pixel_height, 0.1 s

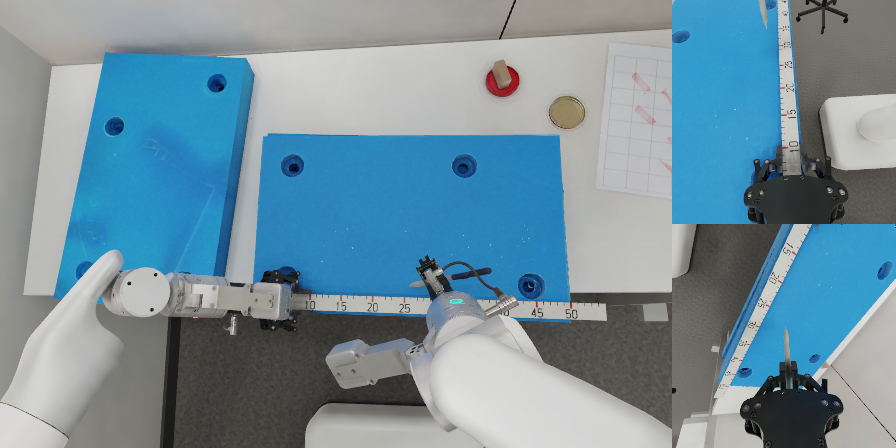R 66 629 43, -1 95 32, -49 -28 82, 8. L -138 750 24, 69 72 -2, -3 0 -100, 24. Camera 894, -11 98 19, 99 11 0

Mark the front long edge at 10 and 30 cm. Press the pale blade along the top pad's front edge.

R439282267500500500492 L301302144500500500511
